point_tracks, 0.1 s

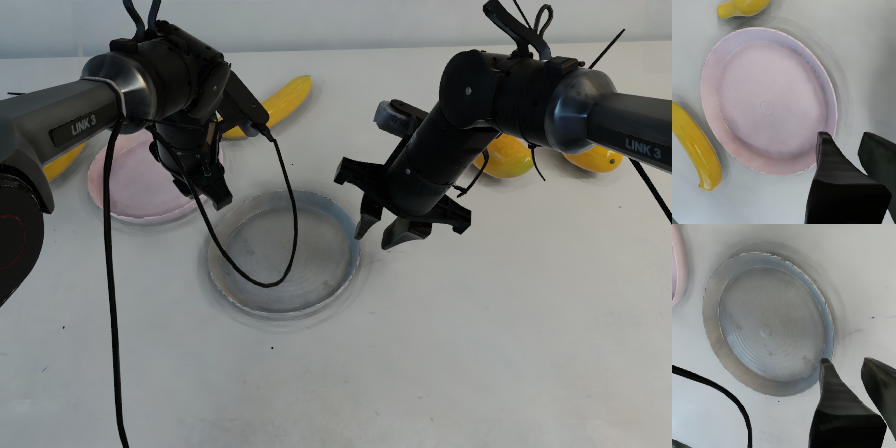R 44 9 623, -36 52 77, 91 37 18, 25. L -176 -54 681, -20 34 92, 61 78 -15, 25. Camera 564, -4 -62 -78
0: (429.2, 166.5, 0.531)
1: (357.3, 224.4, 0.619)
2: (394.2, 239.4, 0.627)
10: (185.3, 130.1, 0.571)
11: (200.2, 193.8, 0.677)
12: (178.7, 164.9, 0.684)

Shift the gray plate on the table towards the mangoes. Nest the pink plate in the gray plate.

0: (429.3, 166.6, 0.531)
1: (357.7, 224.6, 0.619)
2: (393.9, 239.4, 0.627)
10: (185.3, 138.9, 0.567)
11: (198.0, 200.6, 0.674)
12: (177.6, 171.8, 0.680)
